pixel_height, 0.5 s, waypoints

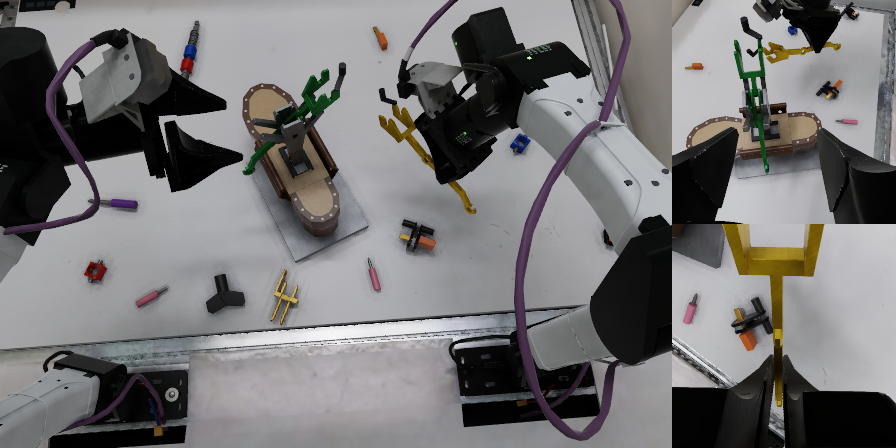R 148 680 322, -36 93 11, 68 18 71, 6. L -134 500 294, 91 23 33, 34 1 -94, 68. Camera 804, -1 94 33, 100 1 0

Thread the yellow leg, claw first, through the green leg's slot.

R380197175520434547494 L225192294490518496501
